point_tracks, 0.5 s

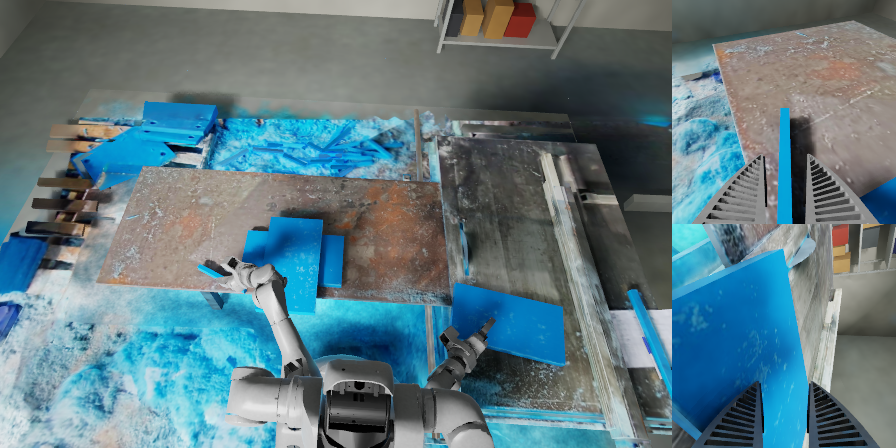R 542 362 1424, 66 -33 68, 30 -72 -63, 50. L -428 191 1504, -67 6 74, 46 -75 47, 42. Camera 1459, 1 -53 -85
0: (473.4, 343.2, 1.343)
1: (482.5, 330.8, 1.446)
2: (492.9, 319.9, 1.402)
10: (238.0, 275.8, 1.415)
11: (227.4, 268.0, 1.519)
12: (217.7, 281.3, 1.490)

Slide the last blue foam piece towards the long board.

0: (457.6, 344.4, 1.346)
1: (467.0, 332.8, 1.451)
2: (477.6, 321.6, 1.408)
10: (238.0, 275.8, 1.415)
11: (227.4, 267.9, 1.519)
12: (217.6, 281.3, 1.489)
